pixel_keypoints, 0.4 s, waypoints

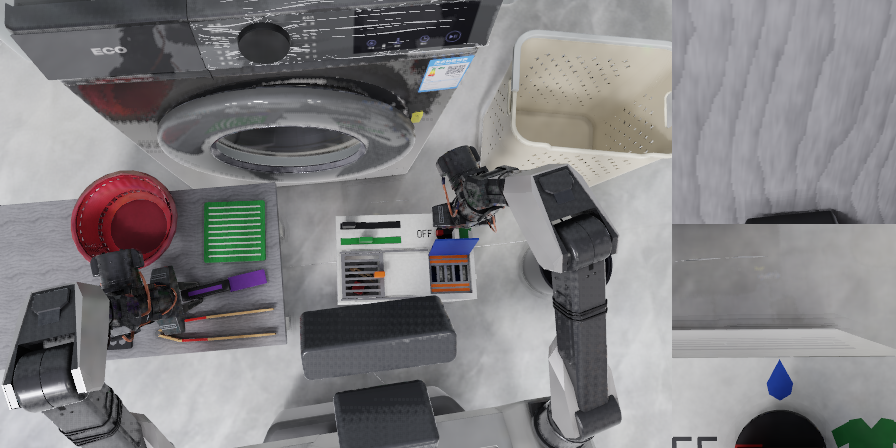R 246 4 1059, 0 25 97, 100 -3 1, 32. L -265 131 976, 40 -5 92, -21 -98 4, 20. Camera 1400, 0 -17 -99

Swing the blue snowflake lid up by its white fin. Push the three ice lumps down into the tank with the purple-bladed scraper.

R634478489606503490634502490 L317621500361595500363610500
